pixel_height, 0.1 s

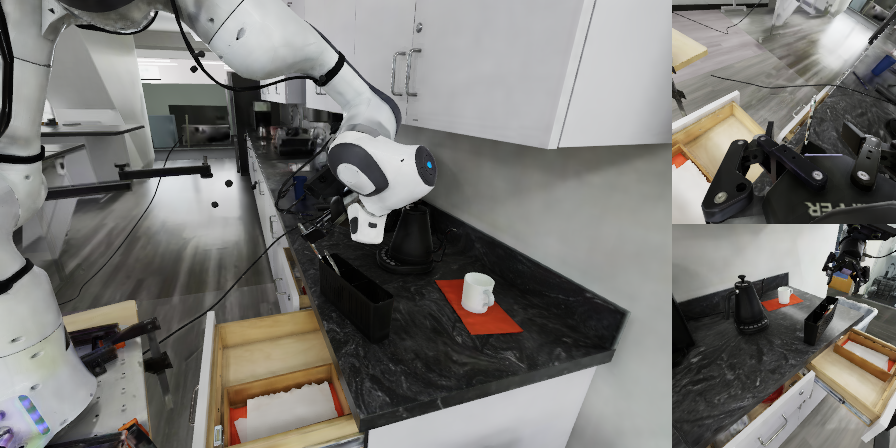R -46 296 730, -57 56 60, 54 -30 79, 87. Camera 525, 0 37 93, 100 -1 0

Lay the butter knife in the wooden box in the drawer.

R321223236502504507500
